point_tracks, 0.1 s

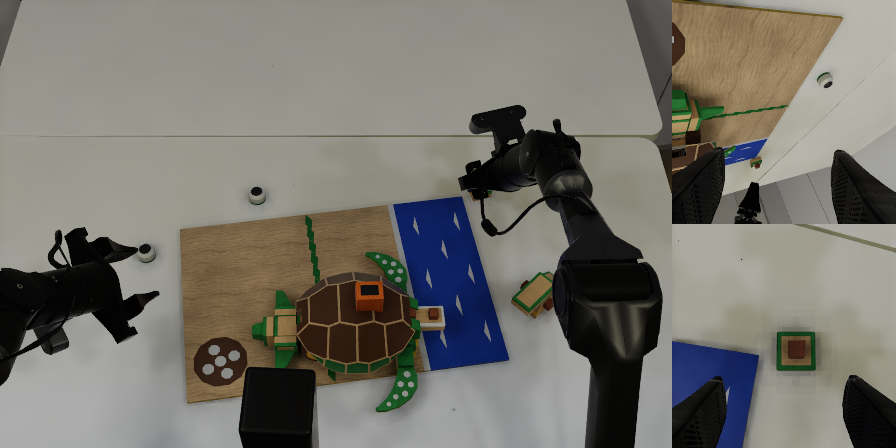R 237 -72 1270, -17 8 98, 95 -24 18, 59. L -253 66 1047, 41 -10 91, -47 -88 11, 54. Camera 1082, 0 -58 -82
0: (520.5, 166.2, 1.152)
1: (466.6, 183.3, 1.263)
2: (513.6, 171.7, 1.277)
10: (70.6, 292.5, 0.938)
11: (124.0, 250.3, 1.051)
12: (149.7, 301.9, 1.042)

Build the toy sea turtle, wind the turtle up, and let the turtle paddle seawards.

0: (522.2, 165.6, 1.165)
1: (468.9, 182.2, 1.276)
2: (516.0, 170.5, 1.290)
10: (69.2, 294.7, 0.939)
11: (121.6, 251.9, 1.053)
12: (148.1, 303.8, 1.044)
